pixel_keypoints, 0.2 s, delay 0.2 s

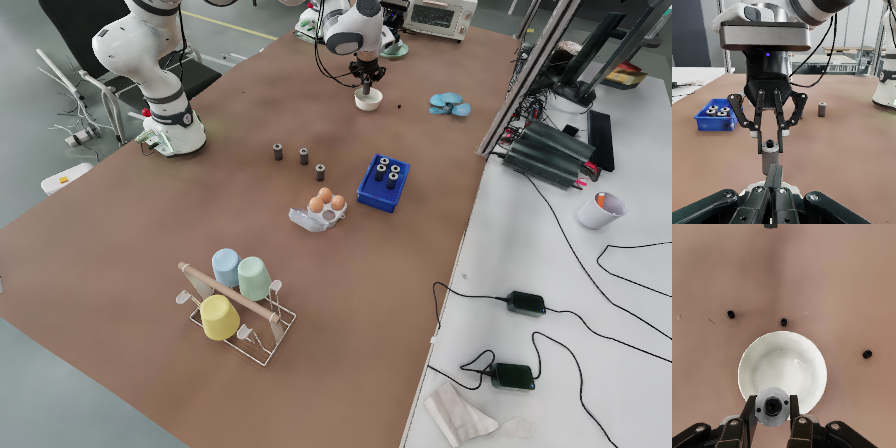R 122 -558 1184, 10 12 99, 96 25 -13, 30. L 171 -714 1216, -42 85 -32, -90 -38 20, 0. Camera 769, 6 -58 -82

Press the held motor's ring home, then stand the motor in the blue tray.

R536250520533279516537281520 L552229476536249461543252458
